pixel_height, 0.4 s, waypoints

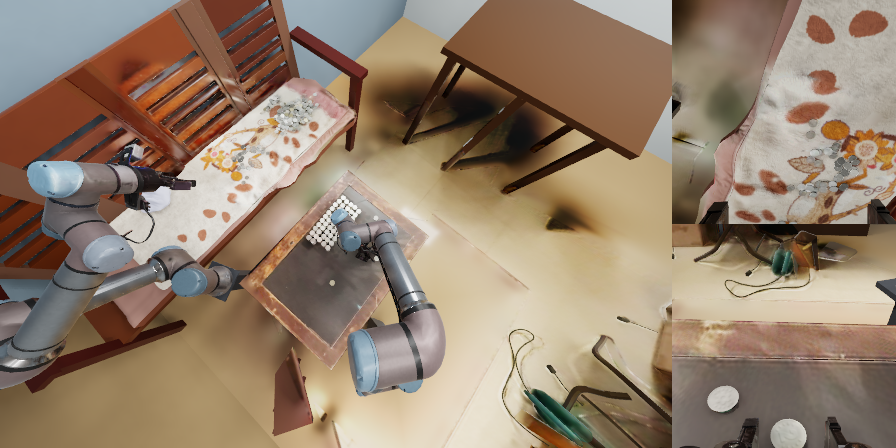R 190 966 80, 59 64 -49, -63 0 -77, 45. L -554 637 331, 16 87 46, -94 -1 33, 88. Camera 989, 0 97 25, 100 0 0

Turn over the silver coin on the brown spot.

R379255025536499544500
